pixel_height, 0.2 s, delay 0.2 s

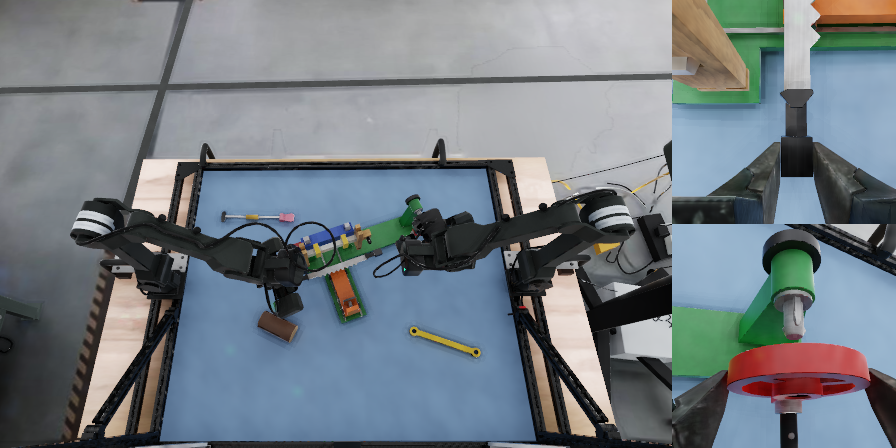R 221 924 415, -8 71 70, 92 -23 33, 72. L -117 965 292, 37 92 15, 33 1 -94, 16. Camera 1031, -1 91 42, 100 1 0

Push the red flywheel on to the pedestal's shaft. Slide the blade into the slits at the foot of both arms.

R426226107501500500459 L293280065500500500484
